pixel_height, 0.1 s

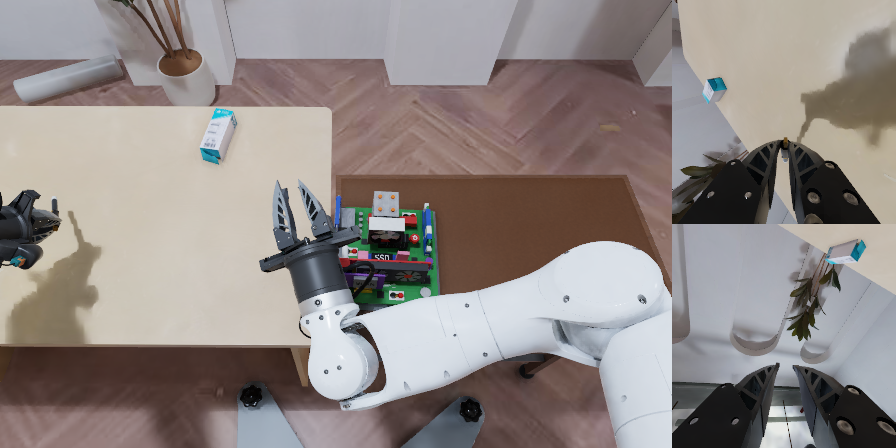R -66 534 371, -28 -23 93, -93 32 -20, 24. L -521 705 421, 13 80 59, -57 55 -62, 11. Camera 814, 0 86 51, 100 0 0

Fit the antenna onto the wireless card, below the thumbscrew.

R283186284504502500501 L061217126499498488489
